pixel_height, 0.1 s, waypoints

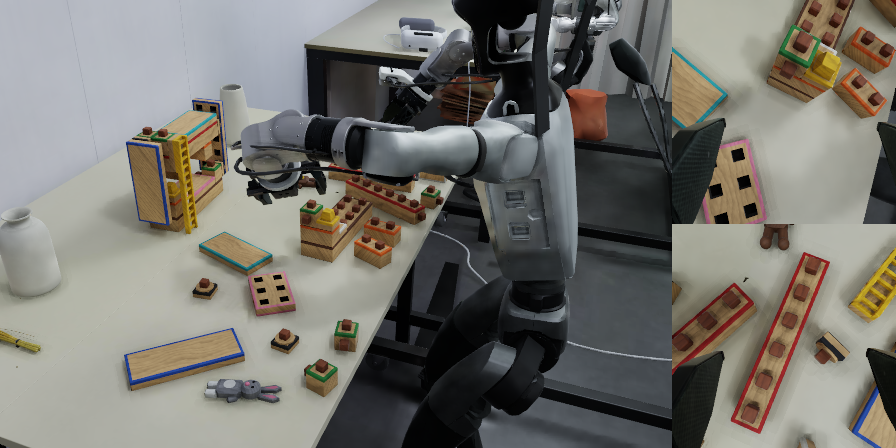R 110 508 1319, -63 77 -2, -2 0 100, 74. L -63 476 939, 18 75 64, 98 -21 -3, 81. Camera 638, 0 49 87, 100 0 0

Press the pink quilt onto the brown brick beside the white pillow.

R387127130499499500501 L283230124517478510499
